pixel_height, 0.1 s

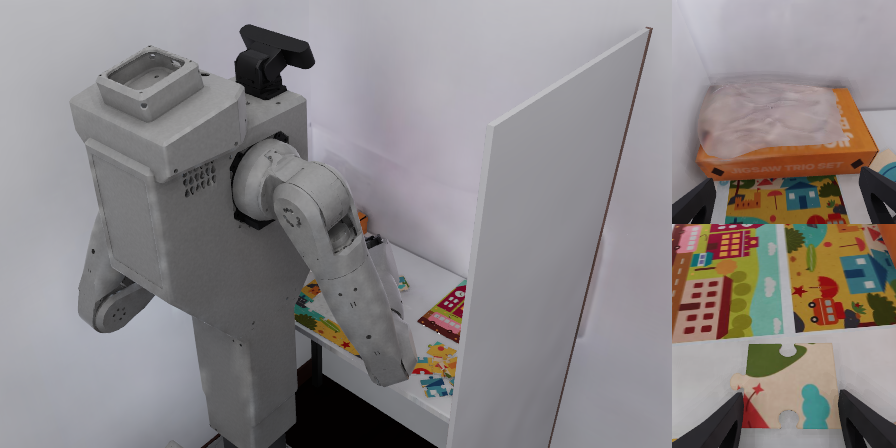R -29 1294 1686, -61 61 50, 66 5 75, 57. L -120 1154 1780, 60 35 72, 76 2 -65, 89. Camera 1307, 0 56 83, 100 0 0

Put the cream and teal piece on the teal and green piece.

R329263023500504500487 L294206150
